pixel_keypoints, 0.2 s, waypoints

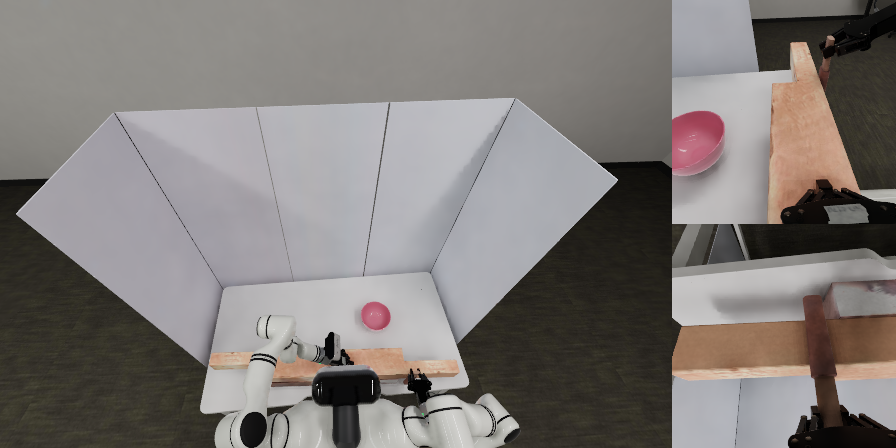R 313 589 1101, -3 -38 92, -100 1 -3, 24. L 63 585 1170, 71 45 54, 3 75 -66, 0. Camera 1421, 1 -66 -75

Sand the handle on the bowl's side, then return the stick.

R592768501584724500579723501 L495699501514711501514704501
